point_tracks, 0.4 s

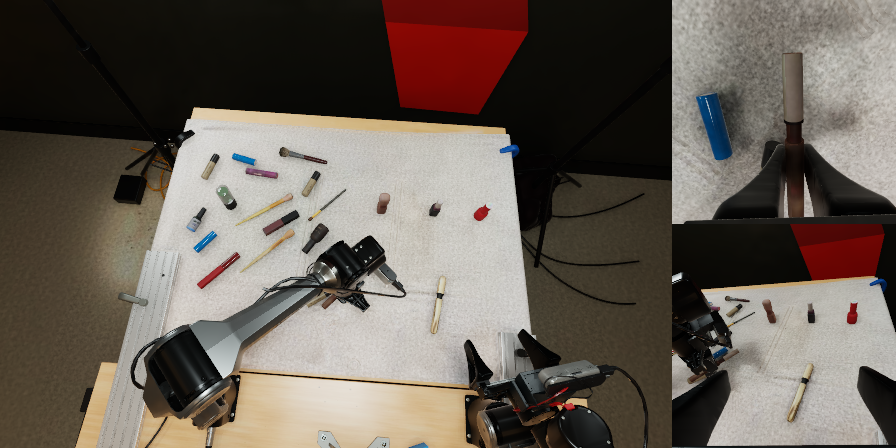R 277 204 645, -23 -68 70, 97 -10 21, 100. L 14 149 857, 0 33 95, 68 69 -24, 14. Camera 904, 1 -35 -94
0: (539.8, 415.2, 0.561)
1: (466.2, 349.1, 0.632)
2: (527.5, 337.1, 0.658)
10: (342.8, 279.6, 0.744)
11: (347.1, 294.7, 0.853)
12: (336.9, 284.0, 0.861)

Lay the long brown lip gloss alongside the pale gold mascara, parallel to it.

10: (380.6, 283.6, 0.735)
11: (379.0, 295.8, 0.846)
12: (371.6, 290.6, 0.850)
